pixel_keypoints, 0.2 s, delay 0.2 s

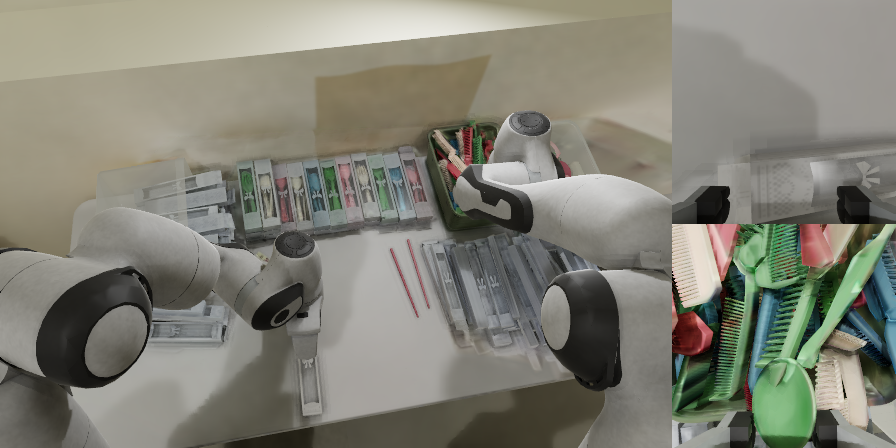R 362 -51 1074, 9 45 89, 99 -13 -3, 32. L -66 221 1029, 2 66 75, 10 75 -66, 61. Camera 1062, 2 -47 -88

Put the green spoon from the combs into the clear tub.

R670425498649470497668466498 L465606497470677495468624499
